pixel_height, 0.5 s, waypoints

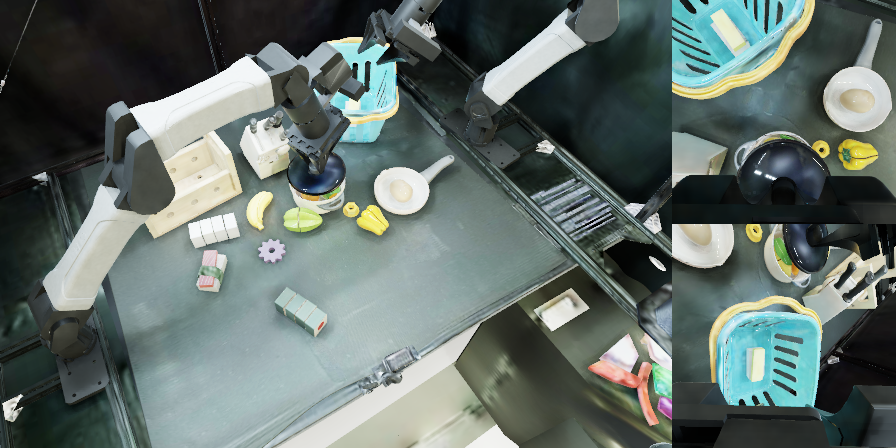R 71 593 847, -56 81 -15, -82 -57 -1, 48. L -45 668 600, 25 92 28, 76 -1 -65, 24. Camera 781, 0 82 57, 100 0 0

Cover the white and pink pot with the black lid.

R371054187 L316170090499499502490
